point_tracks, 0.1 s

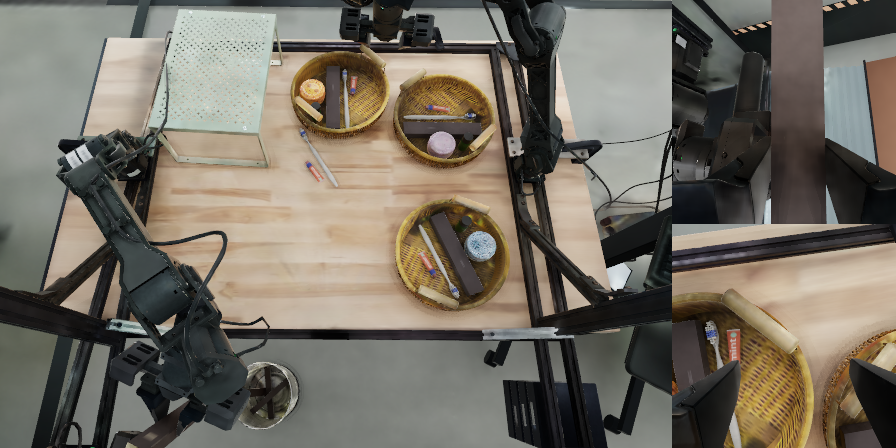R 108 -399 886, 7 2 100, 99 13 -7, 63. L -236 287 573, -31 90 30, 93 36 -12, 27. Camera 854, 0 -34 -94
0: (387.8, 14.8, 0.767)
1: (366.1, 42.4, 0.889)
2: (403.4, 45.9, 0.883)
10: (187.7, 357.4, 0.537)
11: (185.6, 431.2, 0.570)
12: (156.7, 417.4, 0.576)

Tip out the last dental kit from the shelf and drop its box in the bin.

0: (356.4, 53.9, 0.757)
1: (334.5, 80.9, 0.876)
2: (372.2, 77.5, 0.877)
10: (187.8, 357.4, 0.537)
11: (184.2, 430.4, 0.571)
12: (158.2, 418.1, 0.576)
